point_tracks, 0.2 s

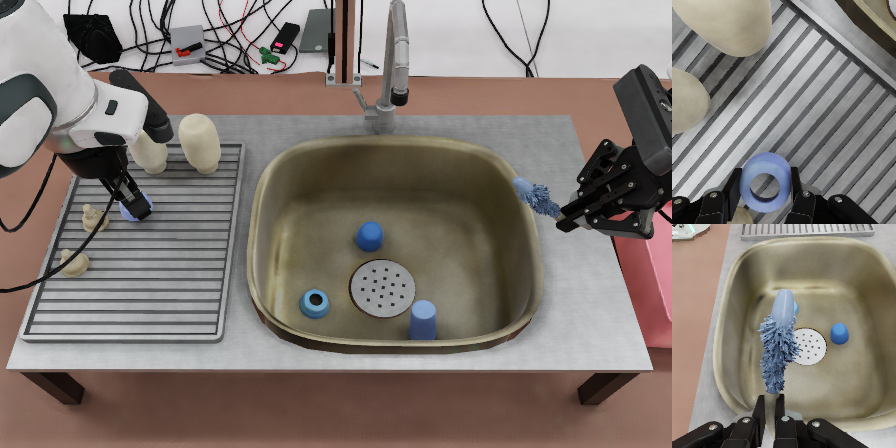R 282 -6 676, -57 46 68, 0 -83 56, 12. L -295 -31 814, 8 48 87, 64 64 -42, 44. Camera 873, 0 -56 -83
0: (663.8, 166.4, 0.594)
1: (570.9, 229.8, 0.667)
2: (564.7, 208.0, 0.685)
10: (96.8, 154.0, 0.710)
11: (145.1, 216.5, 0.801)
12: (123.9, 189.3, 0.827)

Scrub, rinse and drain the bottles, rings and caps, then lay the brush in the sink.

0: (663.7, 166.3, 0.595)
1: (569.6, 225.5, 0.670)
2: (565.8, 212.0, 0.682)
10: (105.2, 163.7, 0.724)
11: (146.2, 216.1, 0.823)
12: (138.5, 206.1, 0.833)
